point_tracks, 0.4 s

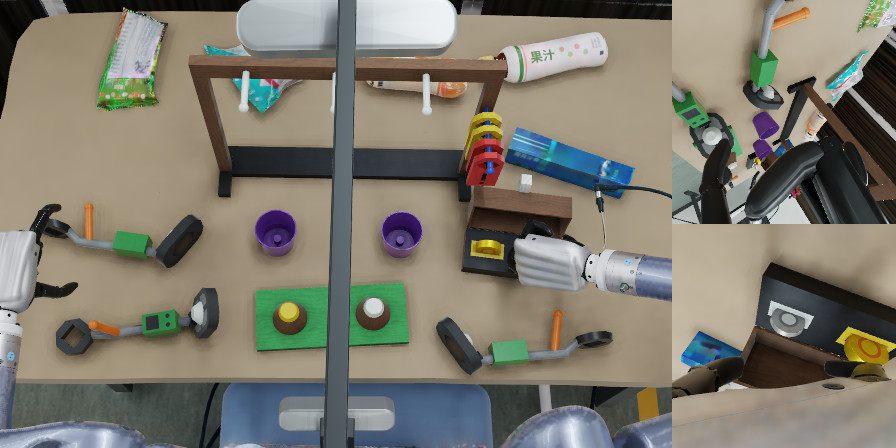R 313 32 1273, 17 -18 97, -96 19 20, 64, tips -14 80 143, -25 130 153, -27 73 96, -43 81 86, -57 79 69. L -384 36 1171, 64 -23 73, -15 -97 -18, 99, tips 29 60 145, 40 150 147, 37 72 86, 53 78 76, 67 77 62. Camera 1278, 0 -38 -93
0: (548.1, 263.1, 1.157)
1: (569.9, 239.9, 1.265)
2: (514.1, 250.0, 1.282)
3: (-0.014, 0.080, 0.143)
4: (-0.025, 0.130, 0.153)
5: (-0.027, 0.073, 0.096)
6: (-0.043, 0.081, 0.086)
7: (-0.057, 0.079, 0.069)
10: (-19.1, 273.4, 1.083)
11: (53.5, 208.4, 1.161)
12: (70.8, 290.5, 1.182)
13: (0.029, 0.060, 0.145)
14: (0.040, 0.150, 0.147)
15: (0.037, 0.072, 0.086)
16: (0.053, 0.078, 0.076)
17: (0.067, 0.077, 0.062)

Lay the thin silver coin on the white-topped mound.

0: (551.7, 259.1, 1.164)
1: (567.8, 249.1, 1.277)
2: (516.7, 250.7, 1.288)
3: (-0.014, 0.082, 0.141)
4: (-0.025, 0.127, 0.153)
